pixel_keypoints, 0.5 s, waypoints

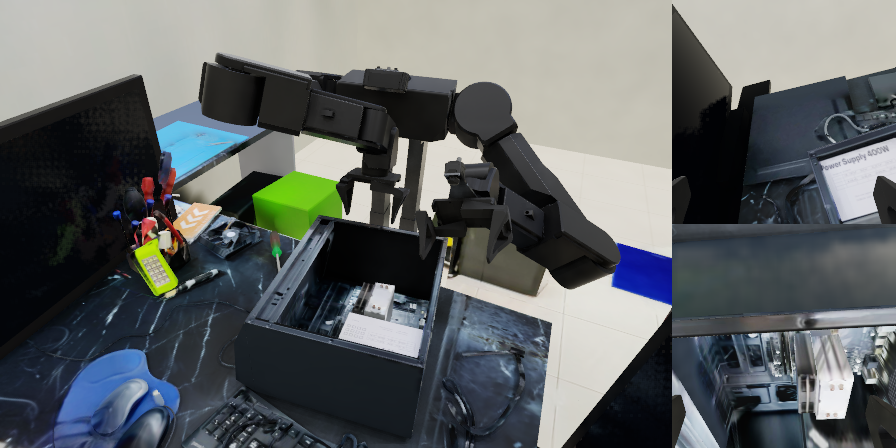R 74 -22 923, -7 93 36, 92 20 -33, 100. L 185 45 661, -37 73 -57, -84 -1 54, 99. Base. Camera 744, 0 -83 -56

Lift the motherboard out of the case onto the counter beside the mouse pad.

R540404500509477500560493500 L633463500 B525506506
